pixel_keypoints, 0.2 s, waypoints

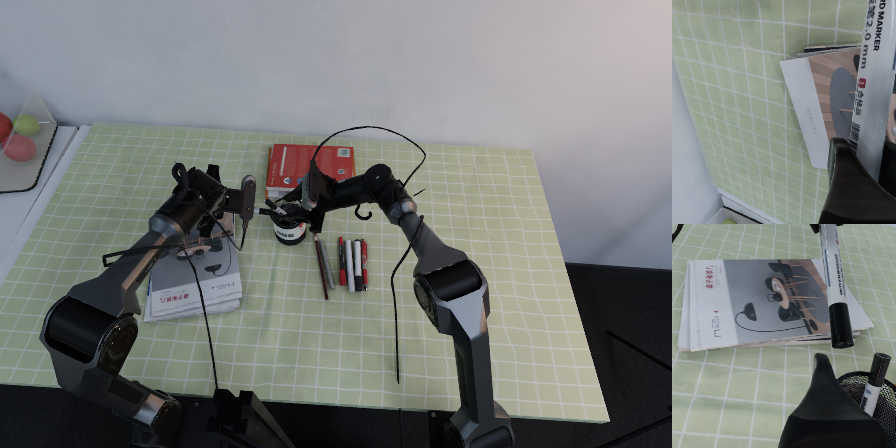R -104 -36 882, -87 19 45, 1 -91 41, 40. L -263 -41 868, -19 6 98, -10 99 -8, 14. Camera 910, 2 -55 -83

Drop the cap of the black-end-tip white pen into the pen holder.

R486462510439497512441465508 L372462500378479501380465499
